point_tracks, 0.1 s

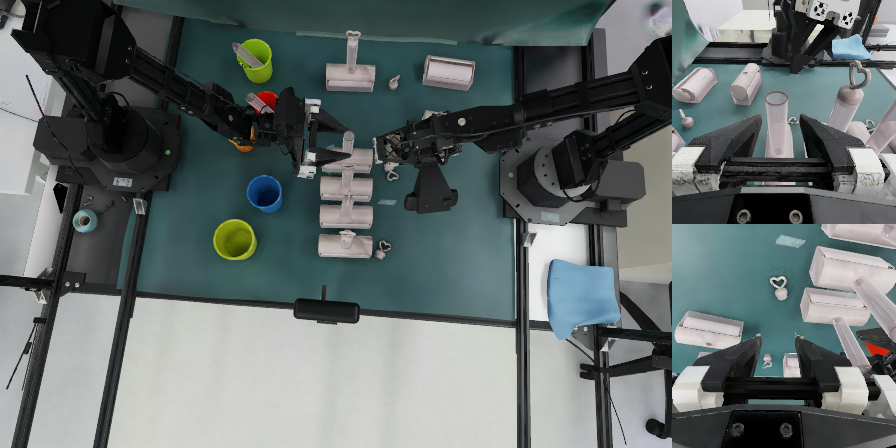R 135 -142 801, -11 -3 99, -99 11 -10, 37. L 21 -162 823, 98 9 18, -6 98 -20, 42. Camera 901, 1 -20 -98
0: (424.6, 141.3, 0.682)
1: (418.9, 150.2, 0.804)
2: (390.7, 152.9, 0.798)
10: (286.6, 135.8, 0.801)
11: (345.4, 158.3, 0.817)
12: (346.9, 129.5, 0.829)

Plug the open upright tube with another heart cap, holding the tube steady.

0: (417.9, 152.5, 0.718)
1: (414.2, 157.1, 0.839)
2: (386.9, 163.0, 0.834)
10: (286.6, 135.8, 0.801)
11: (345.4, 158.4, 0.817)
12: (347.0, 129.4, 0.829)
